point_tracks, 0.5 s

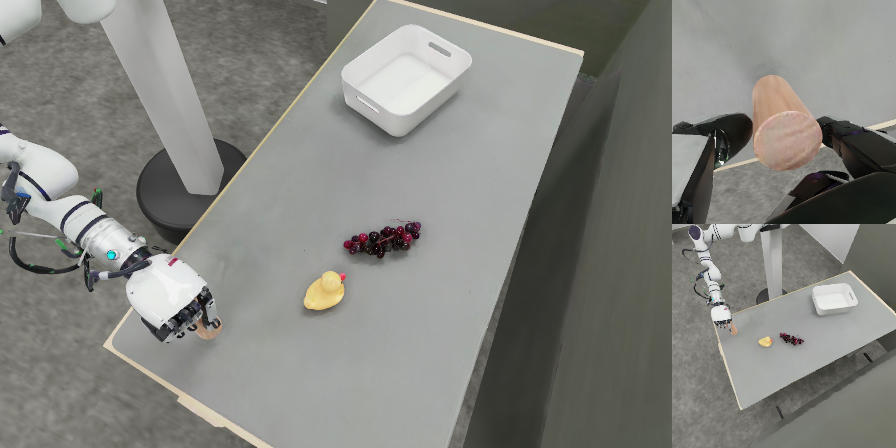R -231 149 724, 13 59 80, 76 46 -46, 45, tips 14 35 153, 16 107 157, -2 74 89, -21 74 81, -41 76 77. Camera 816, 0 -50 -86
0: (163.6, 278.5, 0.629)
1: (184.3, 303.5, 0.739)
2: (208.4, 325.2, 0.709)
3: (0.014, 0.035, 0.153)
4: (0.016, 0.107, 0.157)
5: (-0.002, 0.074, 0.089)
6: (-0.021, 0.074, 0.081)
7: (-0.041, 0.076, 0.077)

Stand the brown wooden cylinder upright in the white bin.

0: (165.1, 264.6, 0.597)
1: (189.9, 296.4, 0.703)
2: (208.3, 311.4, 0.682)
